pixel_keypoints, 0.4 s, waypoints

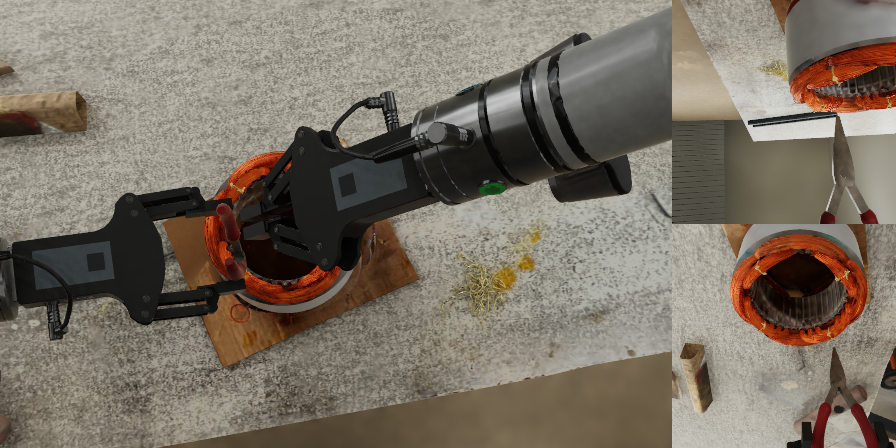R -49 -1 512, -76 25 60, 18 97 -17, 5. L -84 17 556, 96 -13 25, -18 -97 18, 51. Camera 777, 0 -23 -97

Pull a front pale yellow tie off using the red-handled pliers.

R537439538396493533402537534 L207573500378487497389586503
